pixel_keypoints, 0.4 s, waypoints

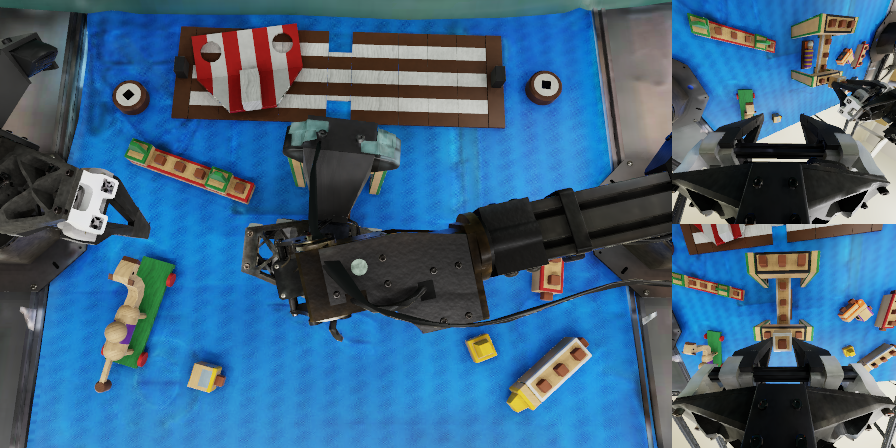R -10 27 509, 0 -5 100, 99 11 0, 31. L -221 1 457, 43 28 86, 89 5 -46, 59. Camera 678, 0 -20 -98

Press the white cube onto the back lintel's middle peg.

R485563529482538523500541522 L148436500307504498252498503
